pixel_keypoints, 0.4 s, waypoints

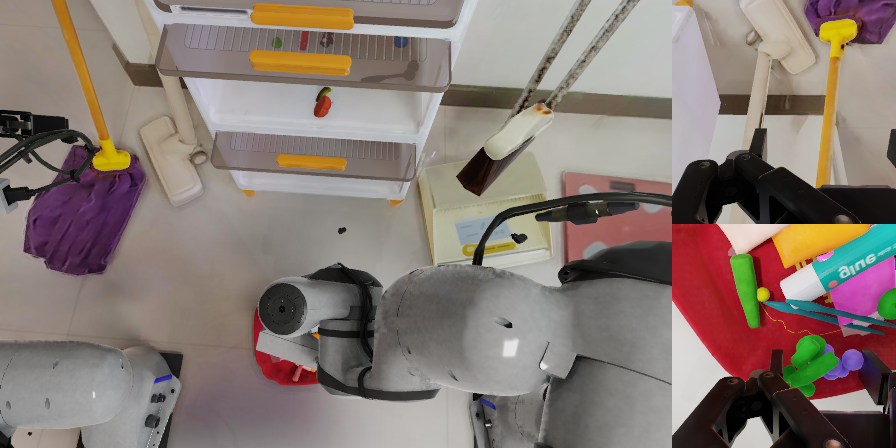R -40 157 933, 9 13 99, -95 -29 12, 61. L -438 -144 650, 2 -18 98, -100 -7 1, 89. Camera 969, 0 -33 -94

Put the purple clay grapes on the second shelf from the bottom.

R470609418489612431469602426
